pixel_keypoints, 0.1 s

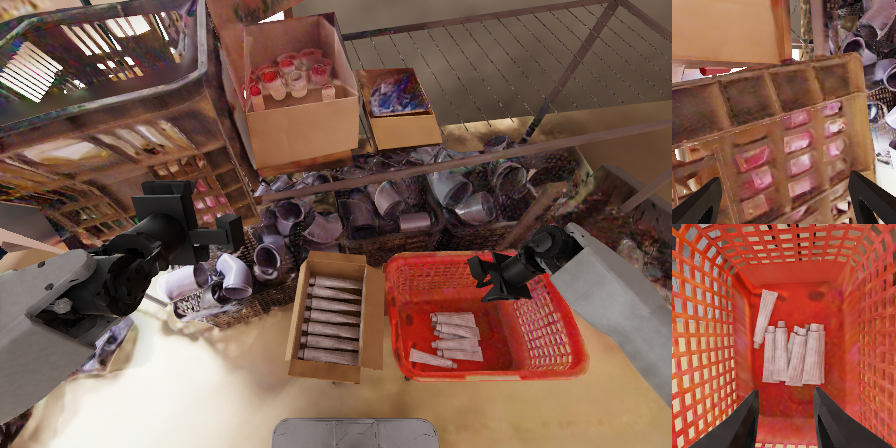R 347 160 777, -34 58 74, 0 -78 62, 33. L -221 -25 524, 7 -41 91, 4 91 41, 78. Base. Head 0 58. Camera 1421, 0 -52 -85

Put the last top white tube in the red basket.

R699551444660607454653570458 L318529500 B500500500
